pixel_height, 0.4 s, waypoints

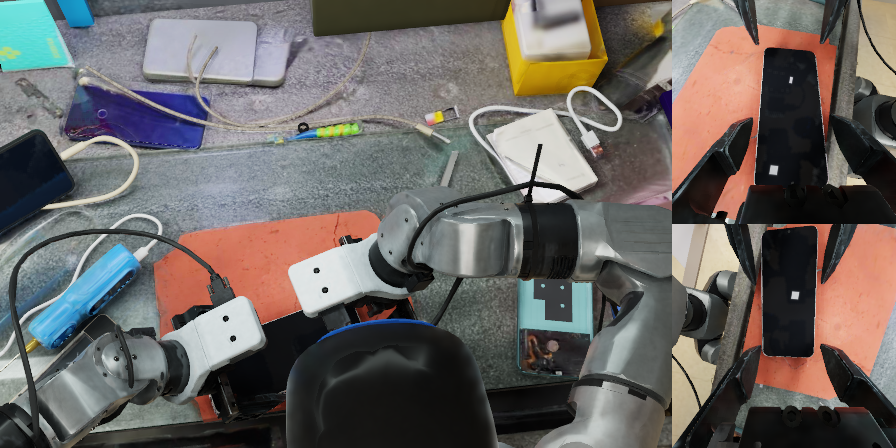R 11 823 289, -38 91 -16, -37 0 93, 64. L -73 848 254, 68 68 27, 37 0 -93, 81. Camera 882, 0 90 43, 100 0 0

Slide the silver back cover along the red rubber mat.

R347317059500500500499 L261360030500500501459
